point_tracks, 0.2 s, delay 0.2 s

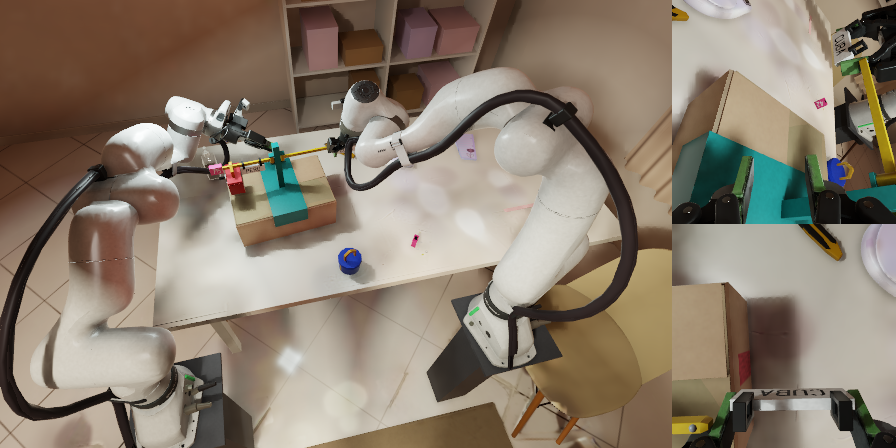R 36 -245 1223, -11 24 96, 96 -23 16, 75. L -220 -264 1254, 90 32 28, 28 5 -96, 38. Camera 1084, 0 -59 -81
0: (352.2, 134.2, 1.108)
1: (333.3, 154.0, 1.216)
2: (360.2, 148.6, 1.231)
10: (238.2, 133.9, 1.220)
11: (273.1, 146.2, 1.226)
12: (271.3, 148.8, 1.281)

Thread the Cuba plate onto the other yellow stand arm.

0: (351.8, 136.4, 1.101)
1: (338.4, 154.1, 1.213)
2: (354.1, 150.8, 1.222)
